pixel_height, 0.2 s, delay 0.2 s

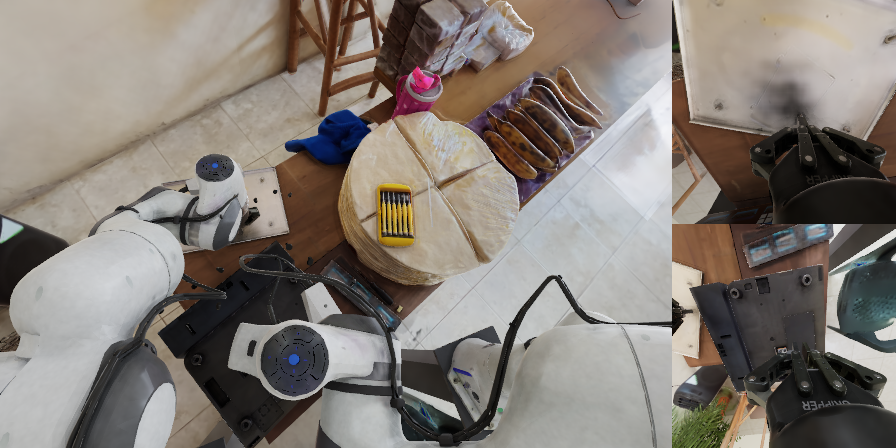R 14 705 -17, 0 100 0, 55 0 -84, 12. L -139 896 307, 0 100 0, 90 0 44, 1. Camera 914, 14 93 35, 99 -15 0

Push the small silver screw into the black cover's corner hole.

R290354209500500500499 L236221086500479500499
